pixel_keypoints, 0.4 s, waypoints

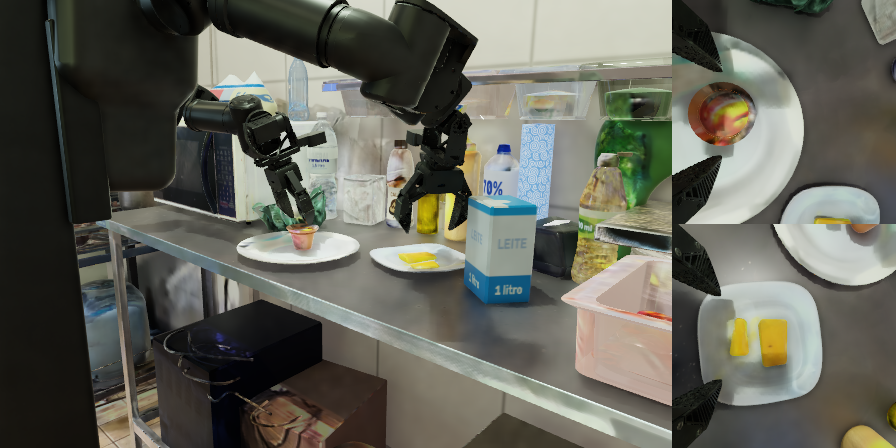R 190 34 1033, -6 89 44, 96 -7 27, 95. L -80 12 1195, 29 88 37, 50 19 -85, 95. Camera 327, 0 -98 -22

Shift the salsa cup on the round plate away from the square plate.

R600444500 L453449506481523506460508506
